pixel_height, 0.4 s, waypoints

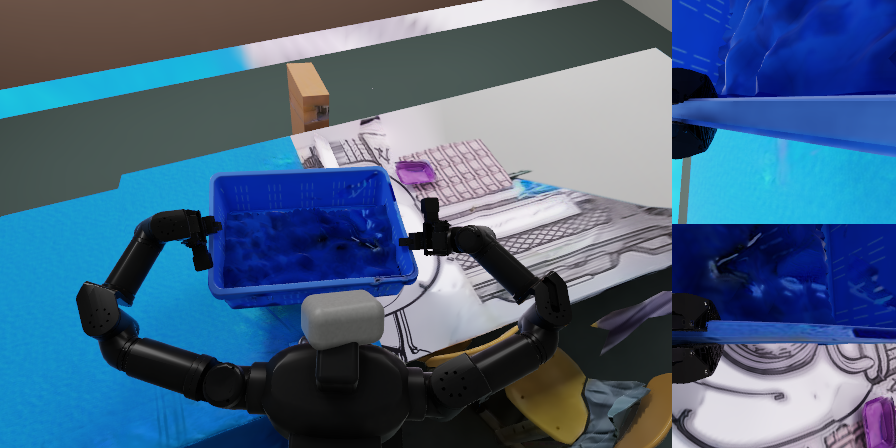R 247 1157 732, -26 83 49, 96 20 17, 4. L -394 1124 761, 1 84 54, -98 13 -18, 5. Camera 1452, 1 82 57, 100 -1 0

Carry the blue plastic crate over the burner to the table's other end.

R449240305500505504496 L263222336501504499495
